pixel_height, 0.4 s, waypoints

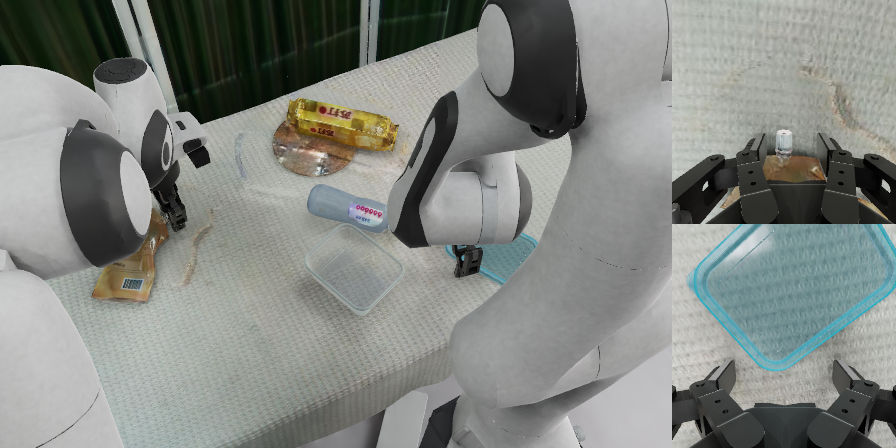R 195 967 590, 0 100 1, 28 1 -96, 85. L -288 952 658, 0 100 -2, 54 -2 -84, 45. Camera 981, 0 83 55, 100 0 0

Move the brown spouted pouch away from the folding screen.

R451251009500500500500 L172211025502499500460
